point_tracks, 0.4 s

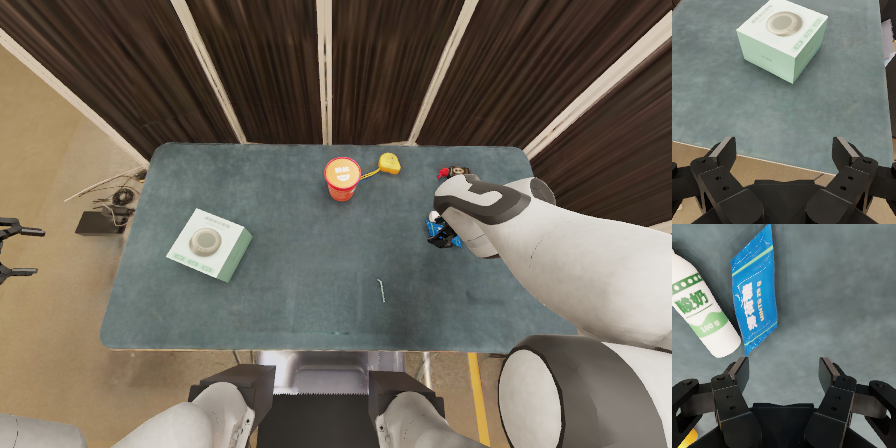R 300 18 804, -26 22 94, -43 84 -32, 62. L -702 66 628, 63 16 76, 19 92 -35, 85. Camera 833, 1 -35 -94
0: (464.1, 220.5, 0.691)
1: (439.9, 218.5, 0.817)
2: (431.3, 241.6, 0.791)
10: (-51.2, 247.3, 0.536)
11: (32.6, 273.9, 0.609)
12: (41.6, 231.2, 0.646)

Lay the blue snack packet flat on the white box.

0: (486.5, 220.4, 0.708)
1: (459.7, 219.2, 0.834)
2: (452.6, 242.1, 0.806)
10: (-51.4, 247.2, 0.536)
11: (32.5, 273.8, 0.609)
12: (41.4, 231.1, 0.645)
